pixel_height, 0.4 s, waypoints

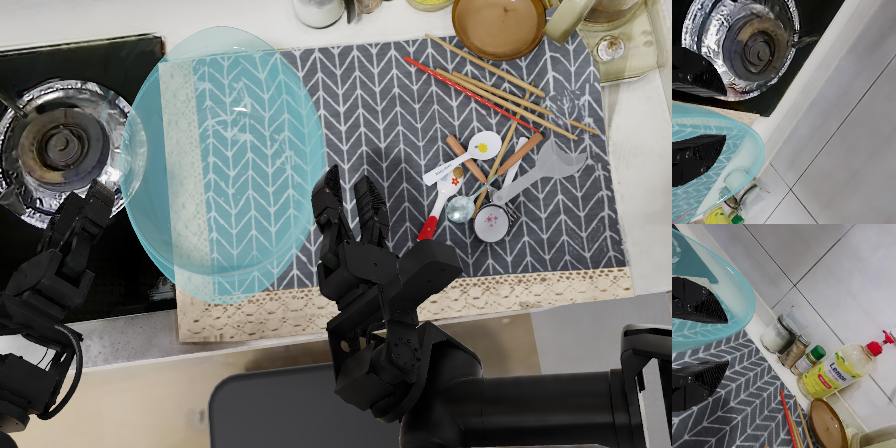R 13 797 221, -11 39 91, 82 56 -14, 39. L -301 799 202, 11 45 88, 78 -59 21, 40. Camera 946, 0 98 21, 100 0 0

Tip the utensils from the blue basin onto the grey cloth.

R358196175500499501501 L067213173499500500499
